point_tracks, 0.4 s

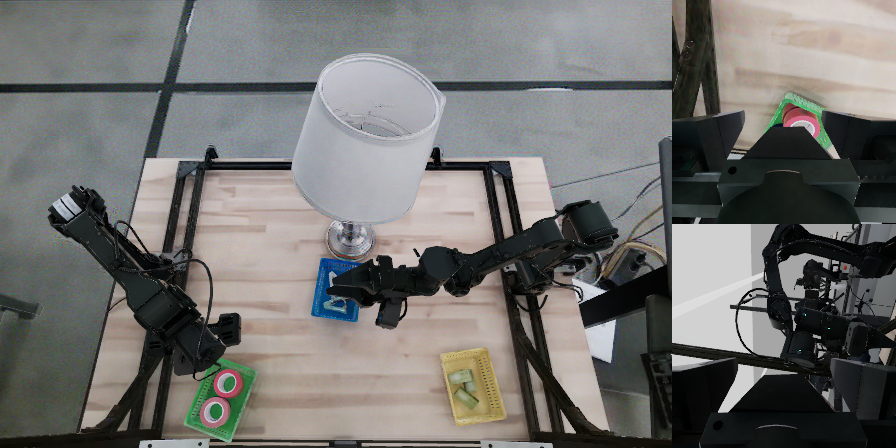R -1 114 762, -98 4 -18, -15 37 92, 79. L -289 264 898, 2 54 84, 99 -13 6, 78. Camera 1052, -1 -42 -91
0: (397.1, 281.7, 0.783)
1: (339.7, 279.2, 0.716)
2: (331.5, 291.3, 0.807)
10: (185.7, 326.7, 0.796)
11: (226.3, 341.3, 0.900)
12: (181.3, 347.8, 0.895)

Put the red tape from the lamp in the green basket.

done
